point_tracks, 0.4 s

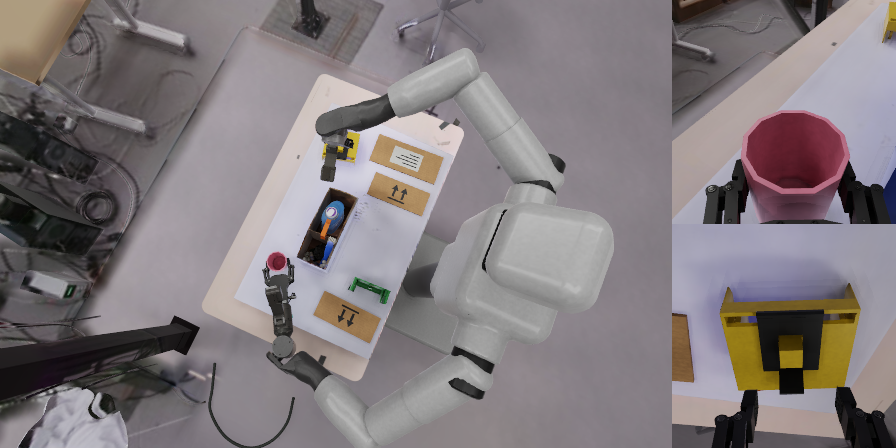R 10 -266 1188, 5 -7 100, -98 -18 3, 55. L -186 127 1146, -14 -89 43, 99 -14 4, 59. Camera 1240, 0 -19 -98
0: (337.6, 137.9, 1.068)
1: (350.2, 146.0, 1.186)
2: (328.1, 142.0, 1.189)
10: (281.1, 300.1, 1.094)
11: (290.5, 261.6, 1.147)
12: (265.8, 265.2, 1.144)

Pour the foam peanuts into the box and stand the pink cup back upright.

0: (337.7, 137.9, 1.068)
1: (350.3, 146.1, 1.186)
2: (328.1, 142.1, 1.189)
10: (283.4, 299.7, 1.135)
11: (286.3, 263.4, 1.187)
12: (274.5, 265.2, 1.185)
